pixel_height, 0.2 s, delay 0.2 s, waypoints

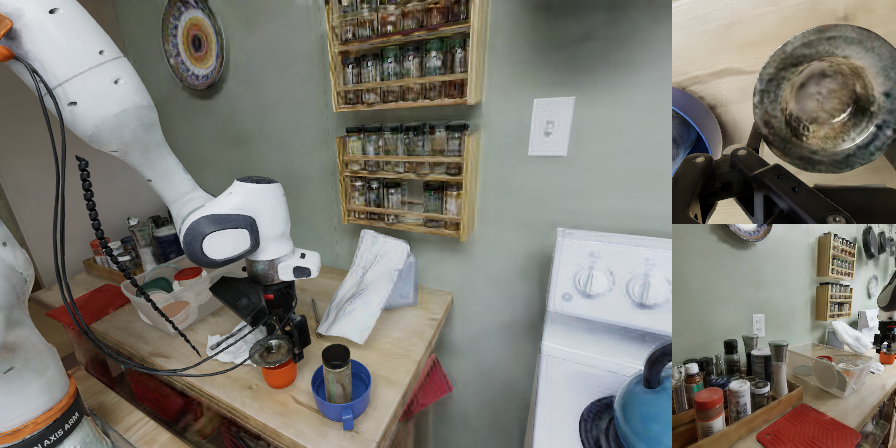R -139 463 554, 0 100 0, -67 0 74, 83. Camera 518, -3 35 94, 100 8 0

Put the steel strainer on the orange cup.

R287349056500500499461
